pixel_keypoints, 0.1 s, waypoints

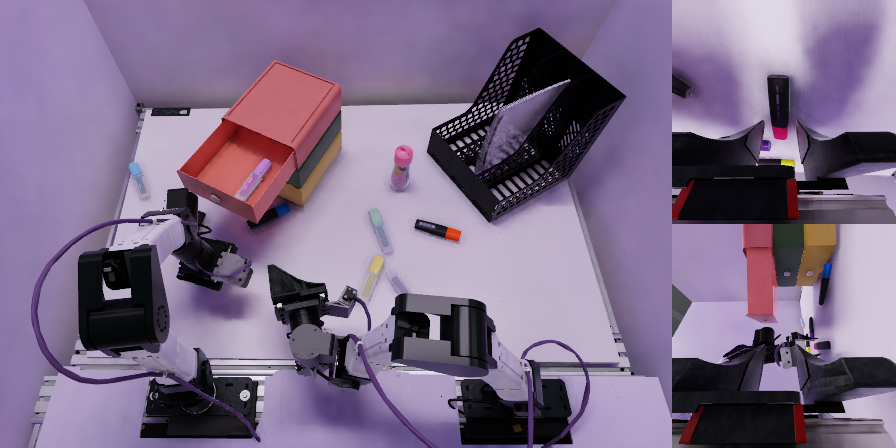R -113 98 913, -20 -84 50, 1 51 86, 46. L -286 99 1051, 23 41 88, -32 89 -33, 50. Camera 972, -1 -50 -86

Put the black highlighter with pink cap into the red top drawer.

R451664500440566503444585497 L345536500368585501378547499
